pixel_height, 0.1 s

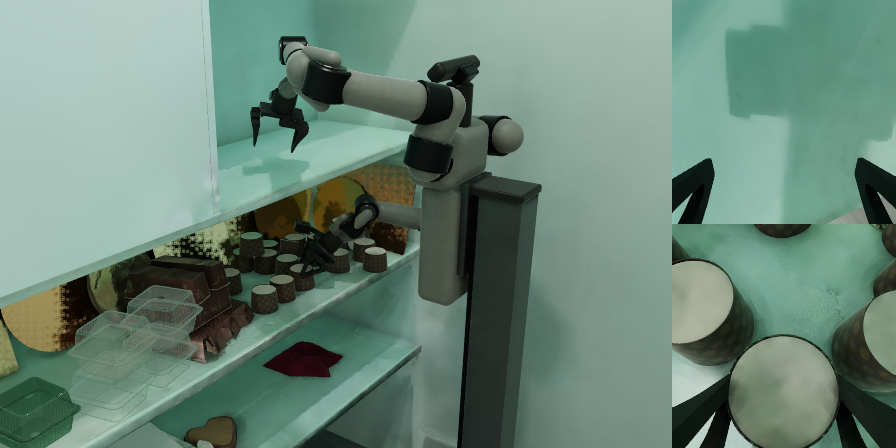R -91 808 1849, -70 71 -8, -12 -1 99, 61. L -150 428 1734, -25 96 15, 96 22 20, 89. Camera 858, 0 34 94, 100 0 0

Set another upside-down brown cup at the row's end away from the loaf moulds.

R302271048499500501498
